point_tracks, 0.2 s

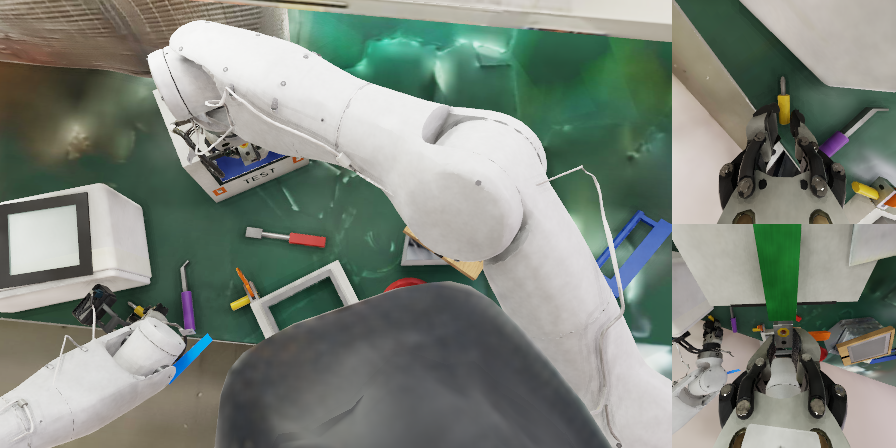R -143 -119 791, -1 18 98, 91 -40 8, 23. L -377 187 1004, -35 -7 93, 60 -78 16, 14. Camera 1038, 0 -21 -98
0: (230.1, 119.1, 0.673)
1: (232.7, 153.4, 0.790)
2: (257.9, 143.0, 0.793)
10: (147.1, 334.6, 0.892)
11: (152.9, 311.0, 1.007)
12: (141.6, 324.7, 1.002)

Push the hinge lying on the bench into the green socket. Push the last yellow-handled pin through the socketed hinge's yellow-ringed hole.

0: (230.1, 118.1, 0.674)
1: (239.6, 149.7, 0.792)
2: (251.4, 144.8, 0.793)
10: (147.1, 334.7, 0.892)
11: (150.7, 313.9, 1.006)
12: (144.0, 322.0, 1.003)
